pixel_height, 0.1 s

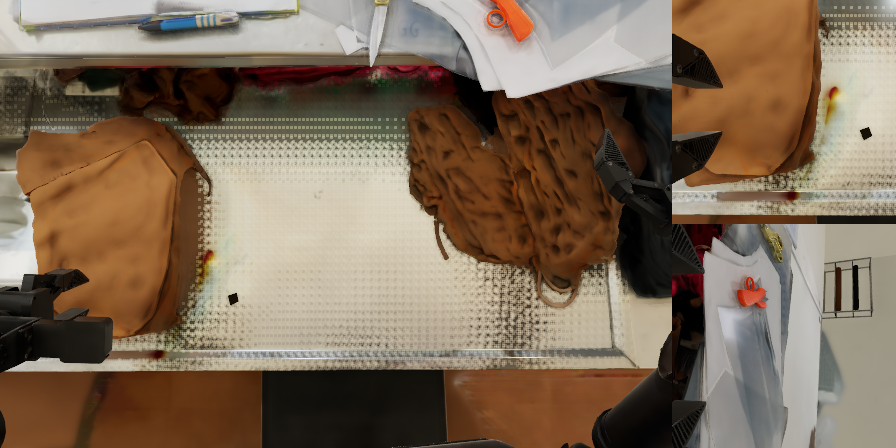R 388 655 264, -25 25 94, 97 1 26, 103. L -375 782 39, 1 96 27, -5 27 -96, 40. Camera 962, 0 98 18, 100 0 0

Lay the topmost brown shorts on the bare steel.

L079321152498501500499
